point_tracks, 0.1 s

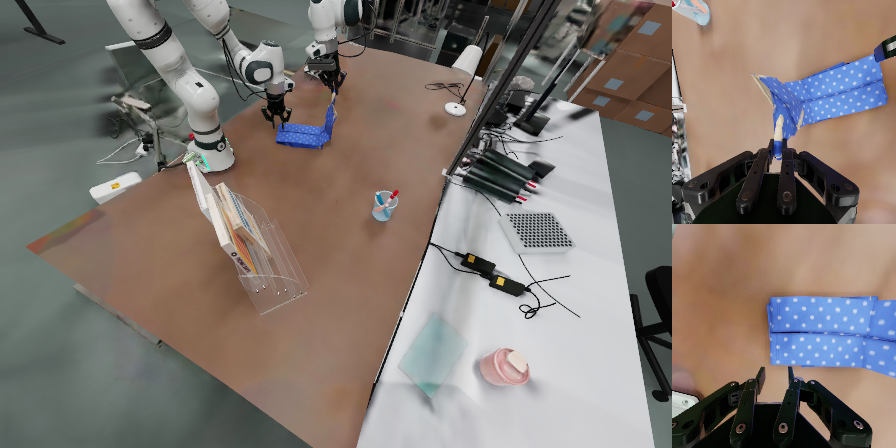R -280 -476 1267, -8 59 80, 100 5 6, 41. L -5 -618 1214, 15 59 79, -92 -21 33, 12. Camera 869, 9 -58 -81
0: (275.9, 102.4, 1.171)
1: (272.2, 125.8, 1.265)
2: (284.7, 126.7, 1.269)
10: (330.7, 63.9, 1.119)
11: (331.8, 91.4, 1.219)
12: (338.1, 91.8, 1.209)

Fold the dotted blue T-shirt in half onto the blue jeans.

0: (276.3, 105.3, 1.145)
1: (272.6, 128.7, 1.240)
2: (285.3, 129.6, 1.245)
10: (320.6, 56.9, 1.107)
11: (324.1, 85.3, 1.205)
12: (328.1, 85.2, 1.199)
